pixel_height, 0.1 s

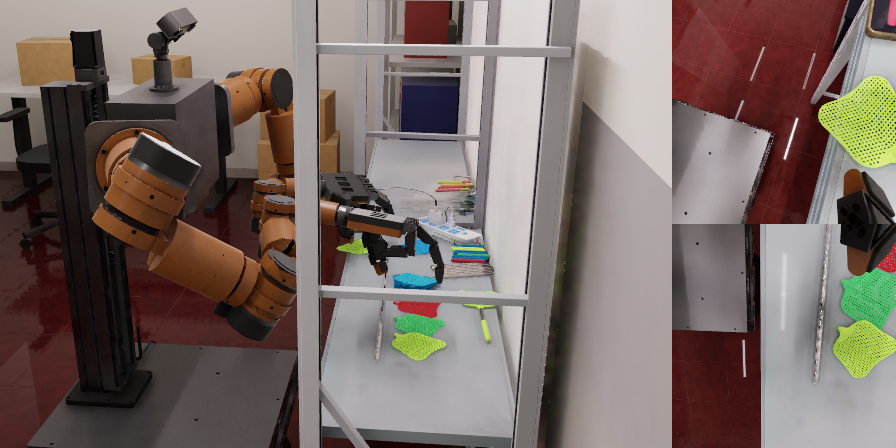R 140 708 1613, 0 100 0, -69 0 72, 112, tips -94 -59 161, -150 -178 146, -125 -198 142, -37 -90 43, -19 -109 34. L 68 789 2093, -1 100 1, 58 0 81, 119, tips -93 57 161, -154 182 140, -131 204 137, -37 90 42, -18 109 34. Camera 851, 0 34 94, 100 0 0

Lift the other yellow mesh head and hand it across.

R397273143500500500499t501500500i499499500m500500500r500500500l500500501 L351232052502500506499t500501500r500500501l500500500
